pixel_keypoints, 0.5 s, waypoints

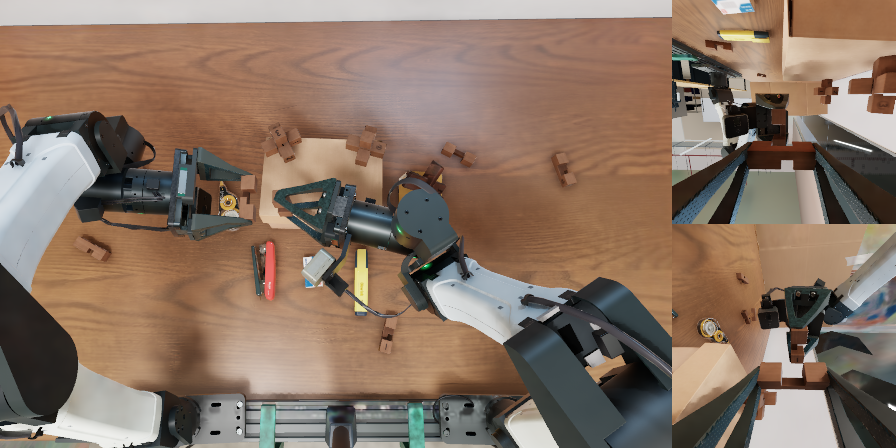R -66 -26 536, -97 -24 8, -2 -26 -97, 61. L -124 -34 531, 97 5 25, -1 -97 24, 61. Camera 705, -1 -25 -97

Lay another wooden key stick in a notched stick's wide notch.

R528508494446478458441465532 L313453503409441494409484512
